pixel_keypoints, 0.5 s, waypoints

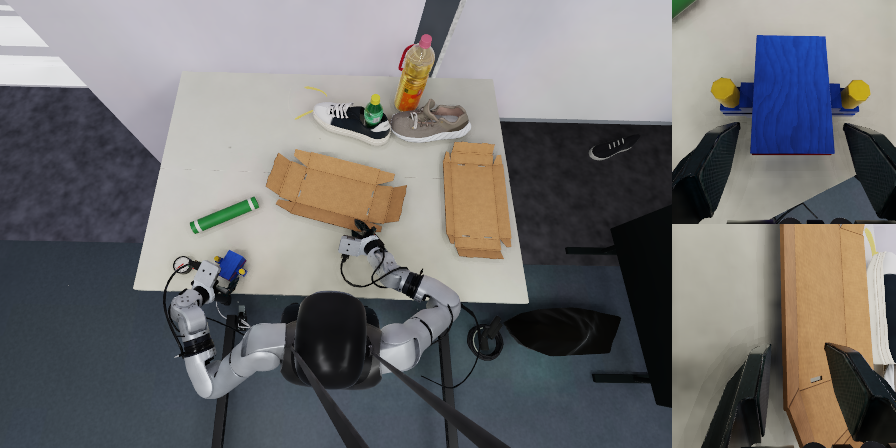R 58 9 1022, -40 -54 74, 19 -84 -51, 35. L -317 143 963, 31 -37 88, 90 42 -14, 72. Camera 1000, 2 -33 -95

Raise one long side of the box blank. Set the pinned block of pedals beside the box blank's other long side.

R538539500517513497520495503 L363609501406586501376563501
